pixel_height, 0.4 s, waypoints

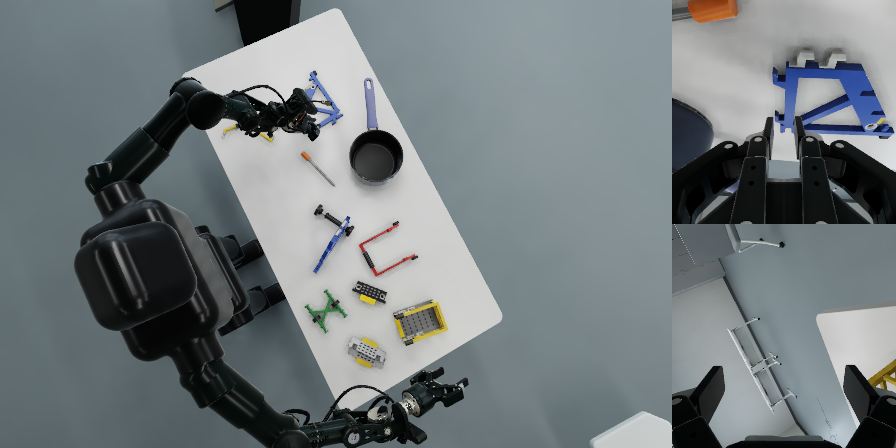R 332 1336 -224, 83 42 38, -51 84 19, 88. L -63 1442 533, 41 88 25, -56 3 82, 23. Camera 1512, 0 99 14, 100 0 0

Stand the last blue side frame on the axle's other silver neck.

R455375176 L315122068504503500499
